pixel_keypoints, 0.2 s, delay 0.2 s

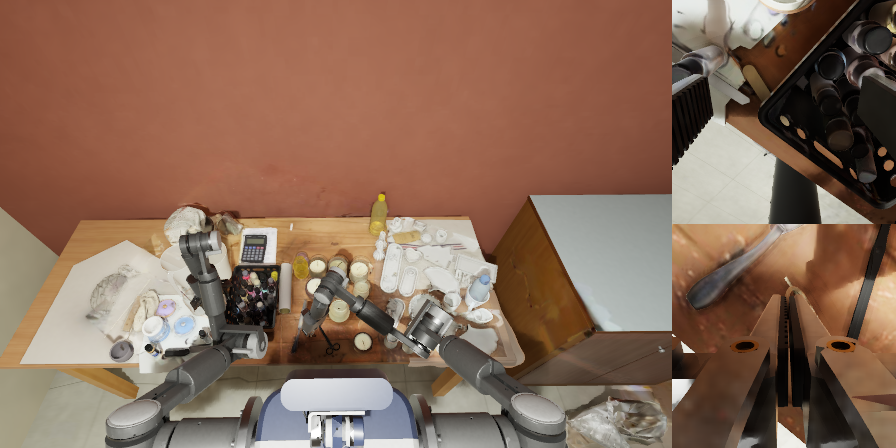R -95 397 1235, -18 57 80, 73 -47 49, 1. L -416 283 1184, 1 68 74, 75 -49 44, 74. Camera 1277, 0 -62 -79

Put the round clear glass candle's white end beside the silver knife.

R478646502473663504476661500 L373592500394607500370631500
